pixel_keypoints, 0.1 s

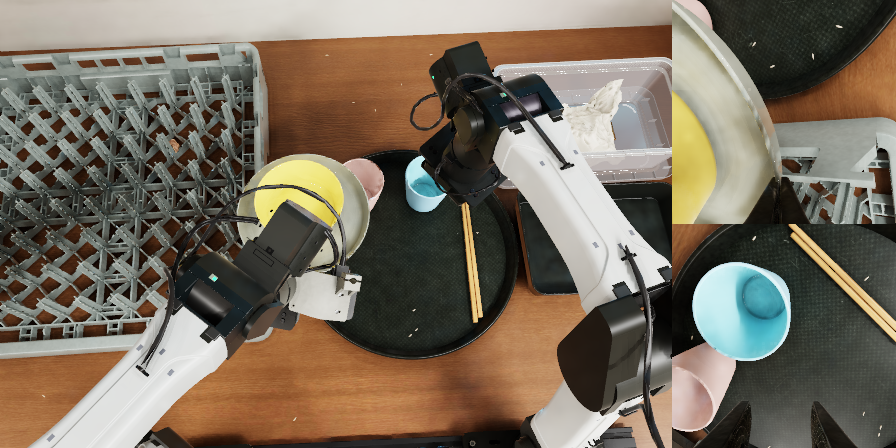R 157 -59 791, -4 21 98, 66 74 -13, 29. L -65 67 743, 10 -3 99, -17 98 5, 2. Camera 885, 0 -37 -93

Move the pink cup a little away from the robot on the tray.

R656400471616415476644456478 L456617492468601494470582494
